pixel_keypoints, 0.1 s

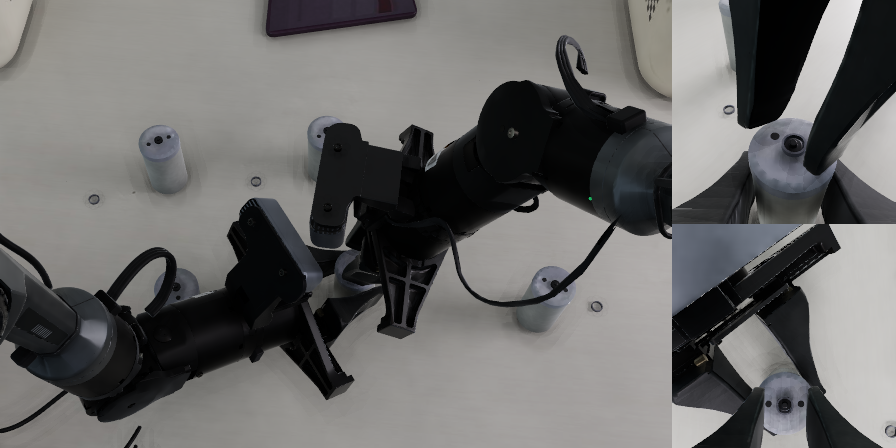R 20 26 679, -45 35 82, 14 -88 45, 24. L 15 49 722, 77 -22 60, 51 77 -38, 35. Camera 701, 3 -46 -89

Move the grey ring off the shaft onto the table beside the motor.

R609479515522600511530519514 L400646500532618502504554498
